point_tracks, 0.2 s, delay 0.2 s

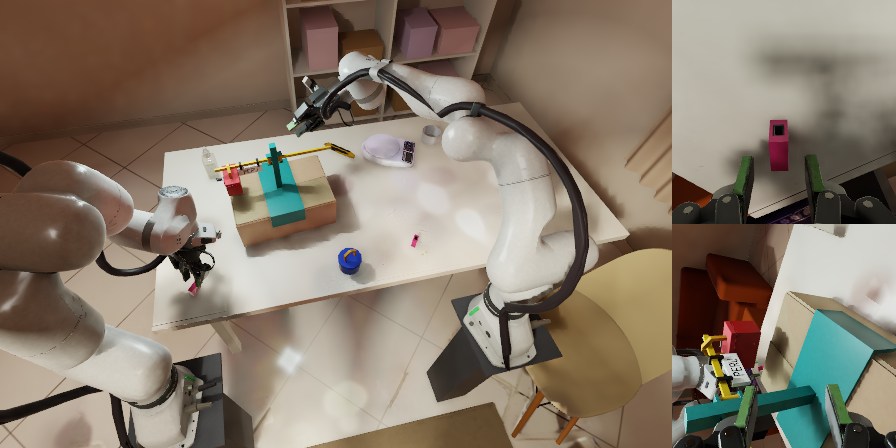R -141 -319 1233, -80 57 21, 34 13 93, 50. L -450 175 1142, -11 76 64, 91 34 -23, 37. Camera 1084, 0 -59 -81
0: (322.4, 107.8, 1.209)
1: (289.9, 126.2, 1.201)
2: (299.0, 133.9, 1.266)
10: (187.2, 252.6, 1.065)
11: (200.4, 282.9, 1.135)
12: (185.5, 276.1, 1.148)

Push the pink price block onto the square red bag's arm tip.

0: (322.5, 107.7, 1.208)
1: (289.9, 126.2, 1.200)
2: (299.1, 133.9, 1.266)
10: (189.0, 257.3, 1.083)
11: (202.0, 286.9, 1.153)
12: (187.2, 280.2, 1.167)
